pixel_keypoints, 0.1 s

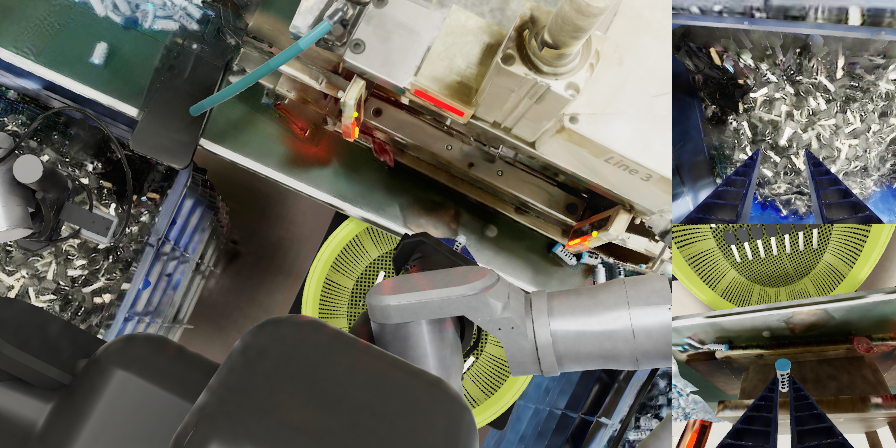R 142 29 932, 24 -20 95, -84 -53 10, 11. L -412 -6 1192, 0 16 99, -34 93 -15, 45. Camera 1051, 0 -16 -99

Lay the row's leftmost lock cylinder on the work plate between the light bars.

R626529465650486464636471463 L201473501223521501238466500
